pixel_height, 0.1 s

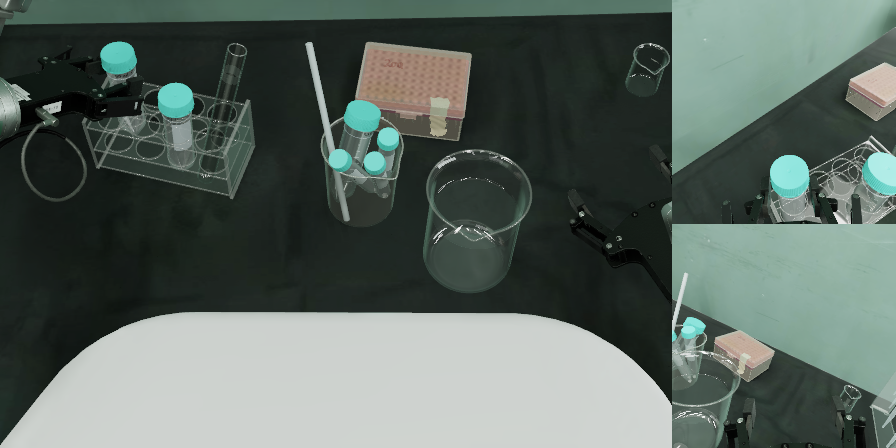R 240 691 518, -34 9 94, 88 -33 35, 71. L -223 745 693, 60 45 67, 76 -5 -65, 37. Camera 839, 0 82 57, 100 0 0

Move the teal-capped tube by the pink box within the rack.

R620183148 L118075094500500500479
